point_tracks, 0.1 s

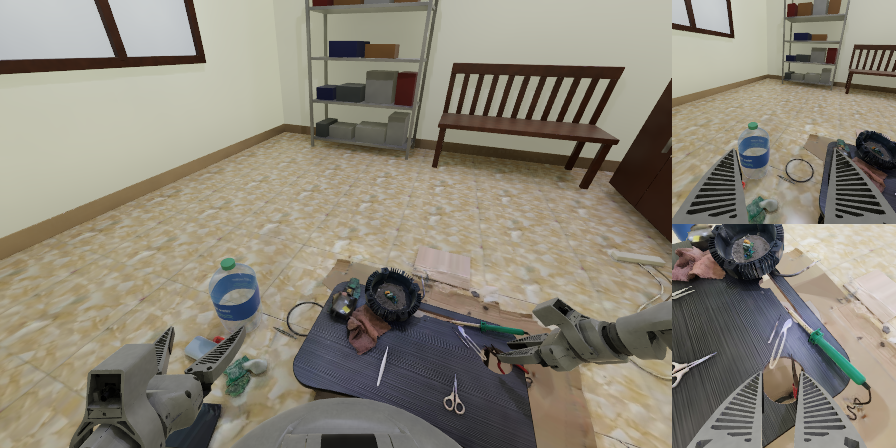R 453 334 710, -31 48 82, 80 -34 50, 46. L -233 196 488, 0 -23 97, 100 -3 -1, 119. Base. Camera 727, 1 -84 -55
0: (553.1, 346.2, 0.611)
1: (502.7, 359.0, 0.693)
2: (514.8, 344.4, 0.726)
10: (165.8, 387.8, 0.371)
11: (245.0, 332.2, 0.488)
12: (168.1, 334.0, 0.488)
base: (0.000, 0.000, 0.000)

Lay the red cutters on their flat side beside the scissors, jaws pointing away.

0: (556.9, 345.9, 0.615)
1: (506.3, 357.8, 0.697)
2: (516.1, 343.9, 0.728)
